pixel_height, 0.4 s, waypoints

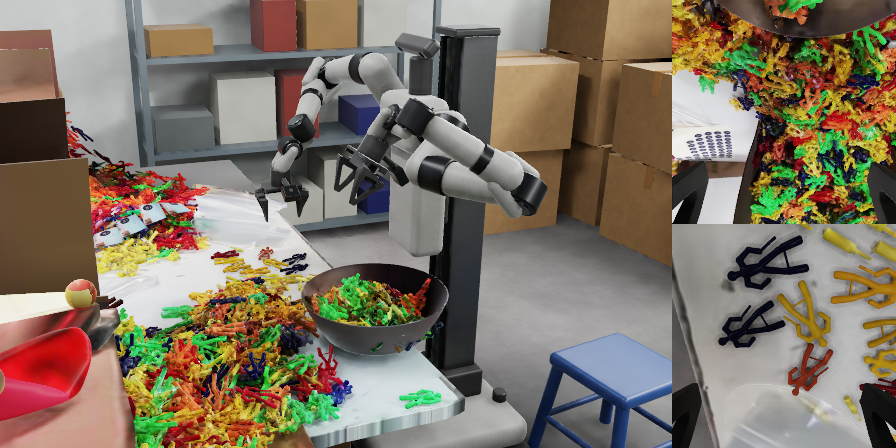R -147 687 1953, 2 100 1, -94 2 -35, 89. L 23 494 1550, -51 84 -17, 35 3 -94, 89. Camera 836, 0 34 94, 100 0 0

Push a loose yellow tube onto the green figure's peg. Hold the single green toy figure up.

R284219143501504499445 L346203328510483501468
